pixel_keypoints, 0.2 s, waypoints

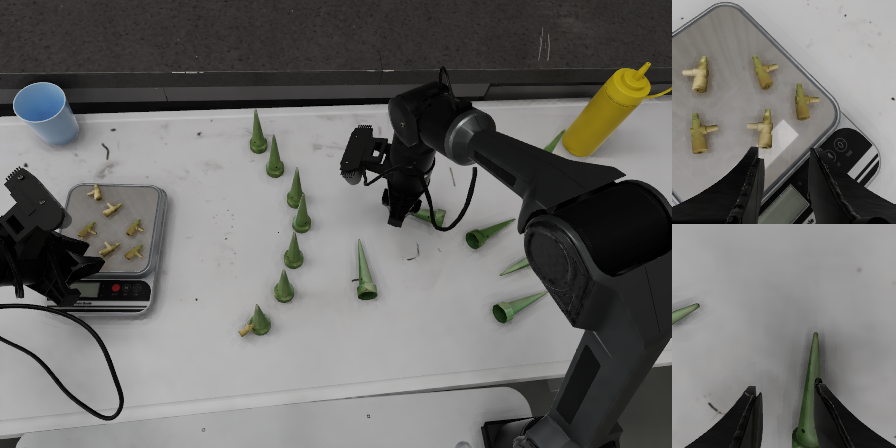R 99 -32 770, -2 44 90, 30 -85 43, 30. L -330 44 657, 36 4 93, 72 62 -30, 26. Camera 718, 9 -44 -89

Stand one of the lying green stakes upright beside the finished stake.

R583399505570490500579448503 L157549497255562502238530497
